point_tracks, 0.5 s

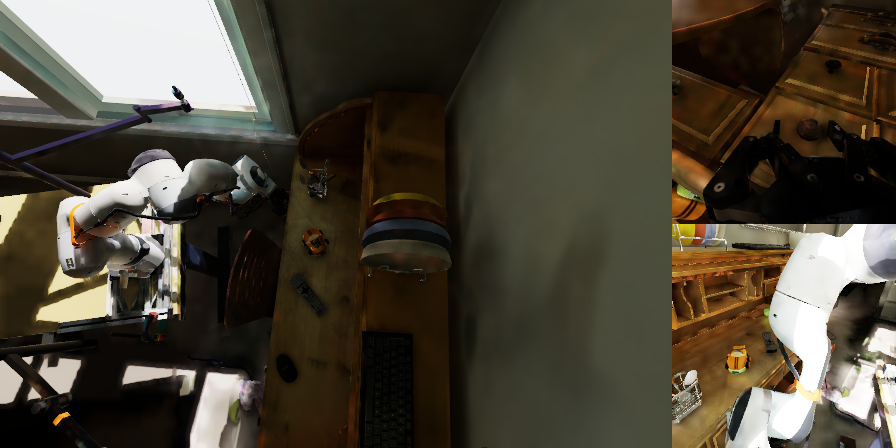R -219 -58 1457, 53 61 59, 10 -74 67, 60. Camera 1270, 0 -28 -96
0: (273.9, 195.1, 1.387)
1: (288.5, 217.8, 1.430)
2: (291.9, 205.9, 1.484)

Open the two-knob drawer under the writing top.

0: (274.8, 195.6, 1.388)
1: (289.4, 218.0, 1.436)
2: (292.2, 206.0, 1.489)
